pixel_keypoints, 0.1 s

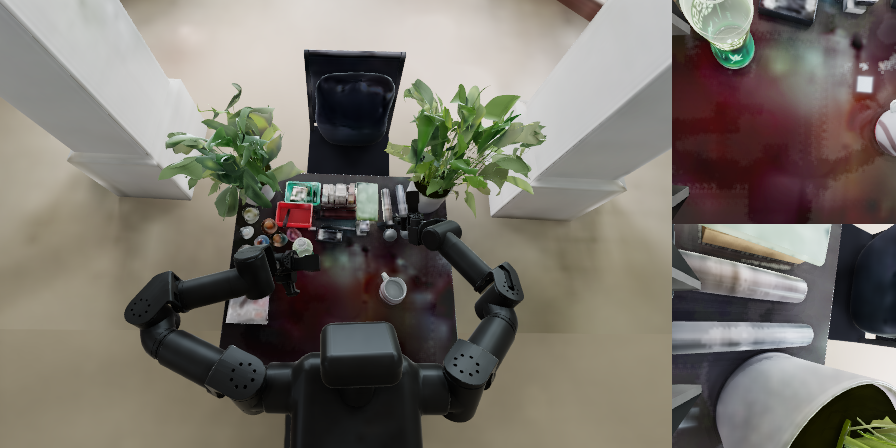R 281 -31 1349, 3 -25 97, 100 -8 -5, 74. L -131 175 1142, 25 32 91, 5 94 -35, 107. Camera 1339, 0 -35 -94

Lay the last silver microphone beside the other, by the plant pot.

R575505472553495474586491473 L448566500462607498461548501
